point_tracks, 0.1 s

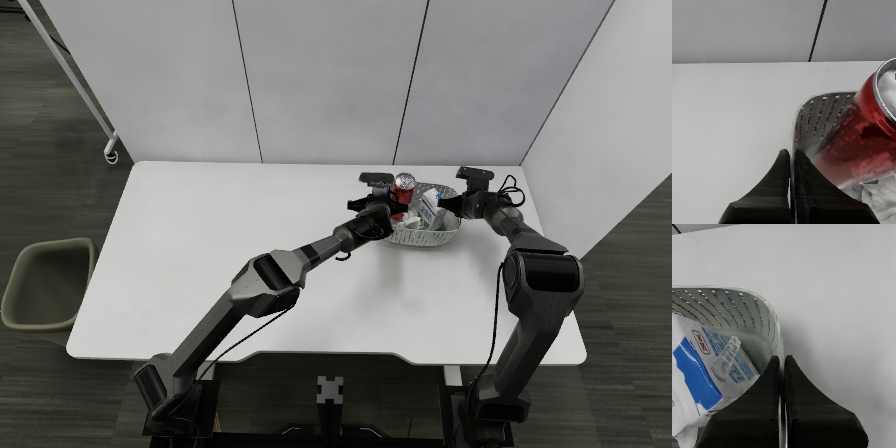R 318 -45 1056, 0 -4 100, 99 13 1, 2. L 108 -62 1063, 11 -25 96, 99 5 -10, 2. Camera 959, 1 -55 -84
0: (475.5, 206.2, 0.936)
1: (455.4, 205.9, 1.056)
2: (463.8, 207.0, 1.056)
10: (377.1, 210.3, 0.947)
11: (382.2, 200.3, 1.062)
12: (373.6, 199.9, 1.064)

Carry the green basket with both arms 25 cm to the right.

0: (473.8, 209.8, 0.949)
1: (454.5, 209.1, 1.069)
2: (462.1, 210.1, 1.069)
10: (376.5, 213.2, 0.960)
11: (381.4, 203.4, 1.075)
12: (373.8, 203.1, 1.077)
